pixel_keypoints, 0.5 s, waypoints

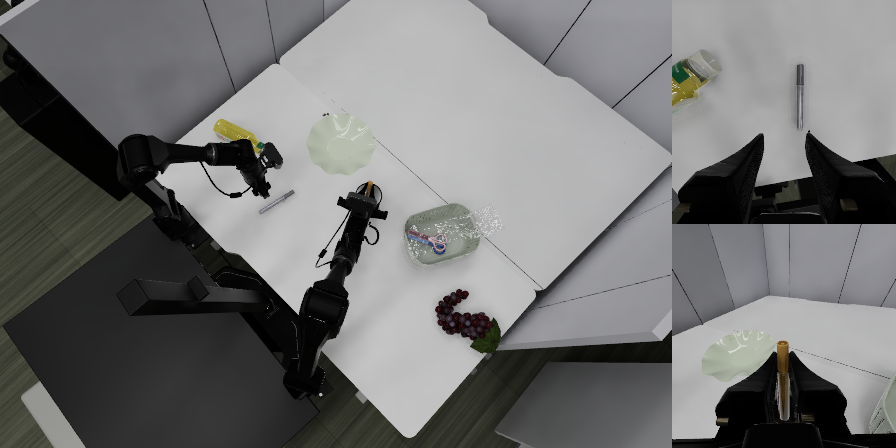R 96 -103 1302, 30 -82 49, 95 30 -7, 13. L -234 -117 1364, 1 29 96, 53 81 -25, 49. Camera 1392, 1 -29 -96

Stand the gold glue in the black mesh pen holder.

R522505529530454527536457527 L445427549452460547443440543
